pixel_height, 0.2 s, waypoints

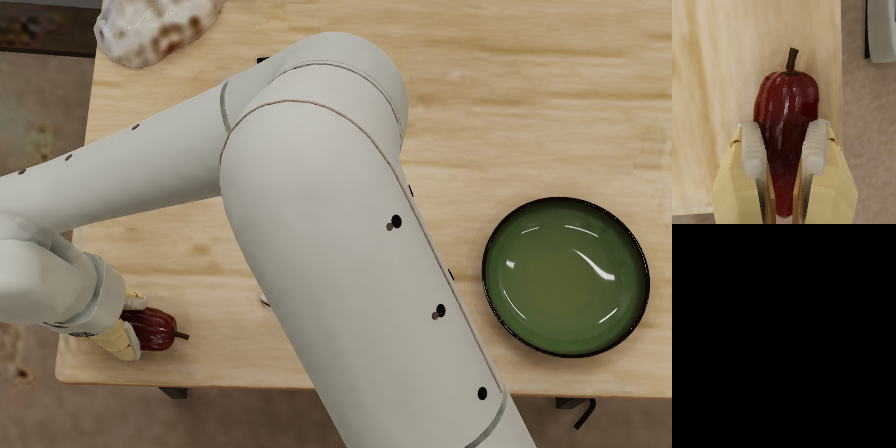R -243 1059 241, 22 98 -2, -10 0 -100, 47. Camera 1089, 0 94 33, 100 0 0

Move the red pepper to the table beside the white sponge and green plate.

R200320083500500501458
